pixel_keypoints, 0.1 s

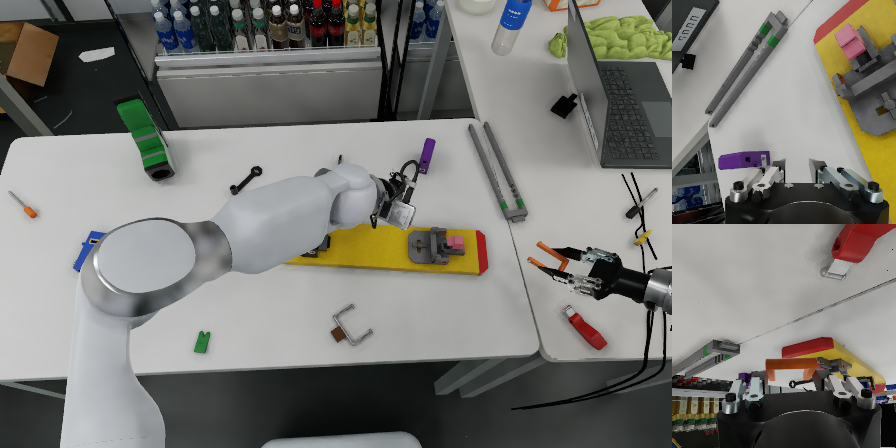R 422 71 891, -69 -25 68, -62 69 -38, 48. L 160 -63 973, 47 -8 88, -32 92 25, 26. Camera 896, 0 -47 -88

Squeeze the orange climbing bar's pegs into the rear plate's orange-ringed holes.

R765565506703527499693559503 L553459500571469499576444501
